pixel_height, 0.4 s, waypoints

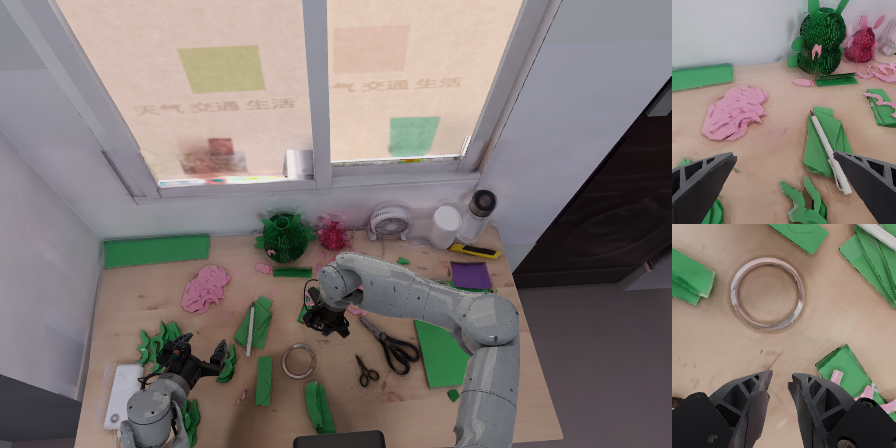R -38 1182 367, -23 96 -17, -59 0 81, 19. L -320 1127 317, 18 59 79, 98 -3 -21, 79. Camera 1246, 0 87 50, 100 0 0

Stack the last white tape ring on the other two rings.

R306336061493527512501
